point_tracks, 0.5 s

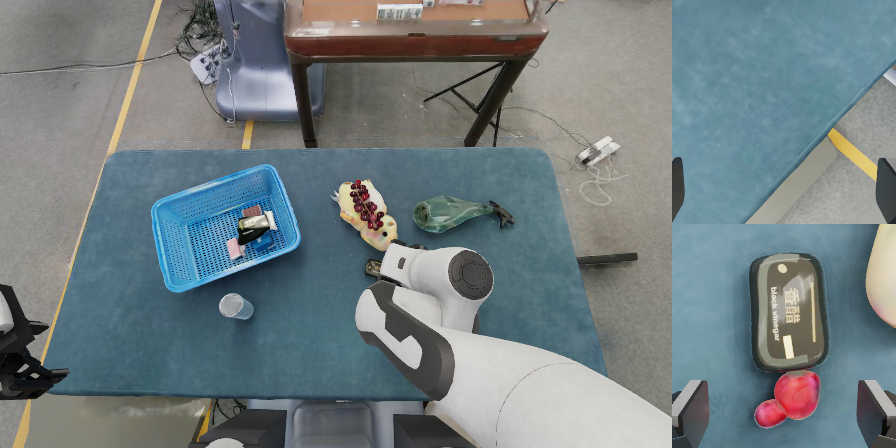R 151 123 779, -12 16 98, 36 -91 19, 67. L -475 212 538, 3 36 93, 64 71 -30, 85. Camera 872, -3 -36 -93
0: (417.2, 275.0, 0.661)
1: (393.0, 292.2, 0.771)
2: (404.6, 258.4, 0.787)
10: (-26.7, 351.7, 0.427)
11: (63.0, 378.3, 0.523)
12: (39.1, 326.1, 0.554)

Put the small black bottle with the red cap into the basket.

0: (414.2, 272.3, 0.676)
1: (389.6, 289.1, 0.786)
2: (401.3, 256.0, 0.802)
10: (-26.6, 351.8, 0.427)
11: (63.0, 378.3, 0.523)
12: (39.1, 326.2, 0.554)
